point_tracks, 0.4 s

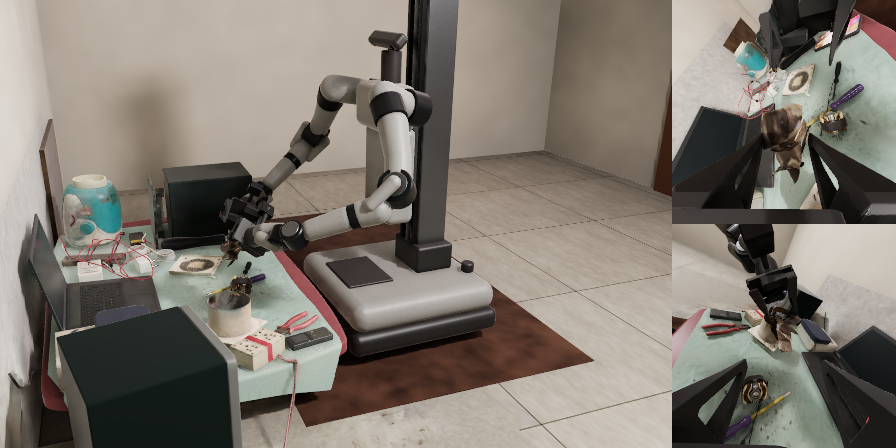R -289 4 1930, -3 49 -87, -90 -40 -20, 89. L -278 49 1808, -60 16 78, 72 53 45, 55. Base. Camera 873, 0 -94 -34
0: (246.0, 206.7, 2.034)
1: (256.8, 232.4, 1.940)
2: (223.3, 218.2, 1.919)
10: (259.0, 235.3, 1.714)
11: (247.9, 248.3, 1.825)
12: (226.9, 234.5, 1.791)
base: (0.000, 0.000, 0.000)

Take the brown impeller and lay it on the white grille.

0: (246.1, 206.8, 2.034)
1: (256.9, 232.5, 1.940)
2: (223.4, 218.2, 1.919)
10: (260.3, 237.4, 1.722)
11: (243.3, 244.3, 1.825)
12: (233.7, 238.3, 1.808)
